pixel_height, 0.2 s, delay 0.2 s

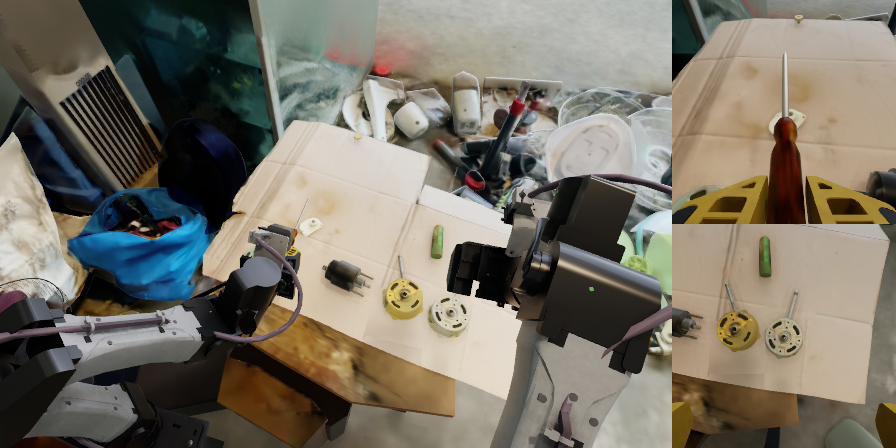R 219 491 224, 11 88 47, 97 0 -23, 90. L -98 685 370, 27 40 88, 95 1 -30, 17. Camera 811, 0 85 53, 100 0 0

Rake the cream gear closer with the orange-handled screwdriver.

R491269305504497500495 L297221136501519499495
